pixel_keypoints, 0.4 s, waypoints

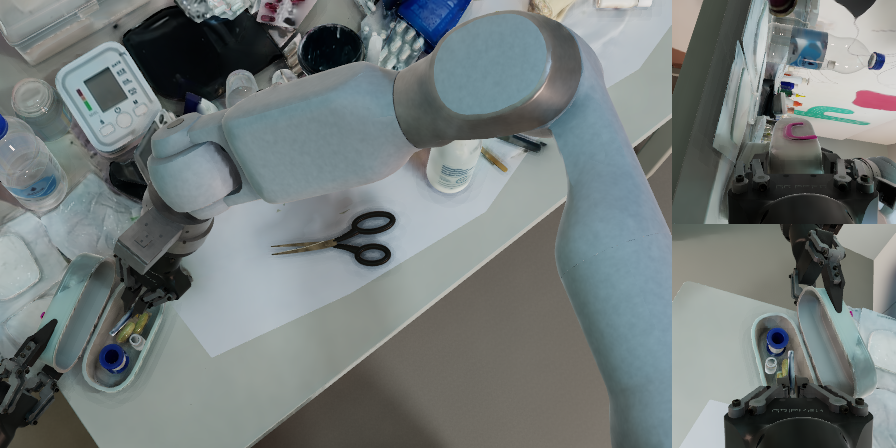R -246 105 1235, -39 55 74, -78 -62 5, 8. L -322 128 1205, 54 -82 21, -16 -35 -92, 62. Camera 1262, 0 -29 -96

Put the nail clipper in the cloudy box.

R321557509303642509290626508 L166792500220656516235669485
